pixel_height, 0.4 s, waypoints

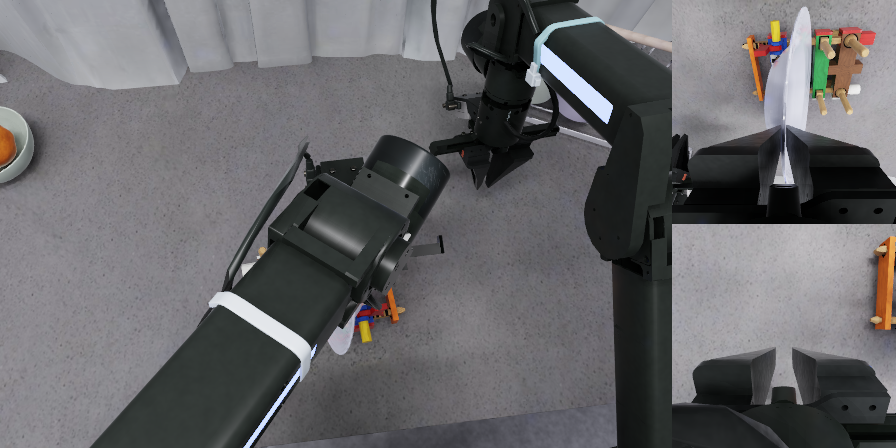R 211 630 324, 3 95 -30, -98 -3 -20, 15. L 21 530 172, 1 96 28, -99 4 -11, 4. Camera 756, 1 92 38, 100 -1 0

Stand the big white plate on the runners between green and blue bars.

R477188122498513502499 L351263225500500500524
